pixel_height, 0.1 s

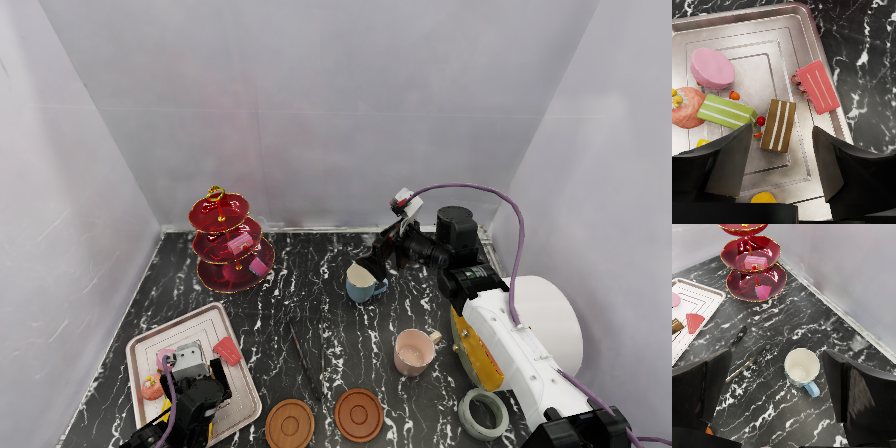R 80 546 475, -77 22 60, 61 1 79, 94. L -302 789 286, -28 43 86, 95 -3 32, 60. Camera 857, 0 71 70, 100 0 0

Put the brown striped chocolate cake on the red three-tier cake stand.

R373245311500500500501 L212376048503504496499
